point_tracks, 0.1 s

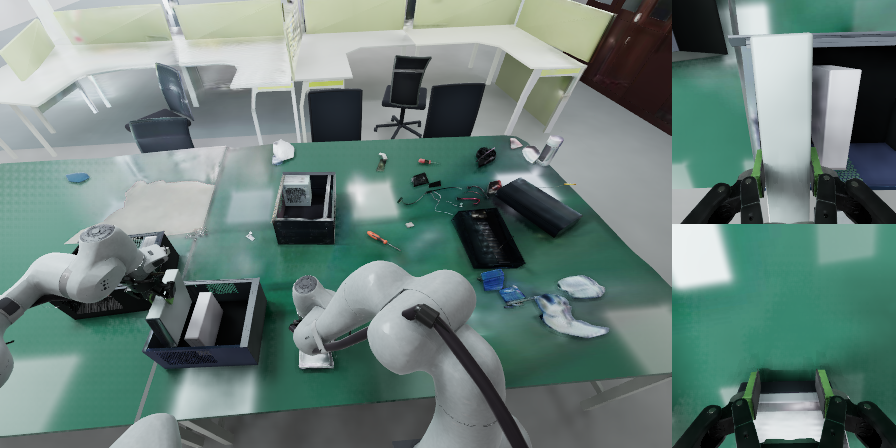R -77 413 1095, 3 69 72, 100 0 -4, 60. L -558 245 950, 1 65 76, 100 -4 3, 45. Camera 1095, -2 -69 -73
0: (312.3, 320.3, 1.009)
1: (304.5, 335.0, 1.096)
2: (325.9, 335.3, 1.093)
10: (144.3, 281.1, 0.859)
11: (173.0, 299.5, 0.951)
12: (152.6, 300.5, 0.949)

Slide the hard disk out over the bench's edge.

0: (310.9, 324.4, 0.997)
1: (303.1, 338.8, 1.085)
2: (324.6, 338.9, 1.082)
10: (151.0, 287.3, 0.879)
11: (173.2, 304.3, 0.971)
12: (165.8, 304.7, 0.971)
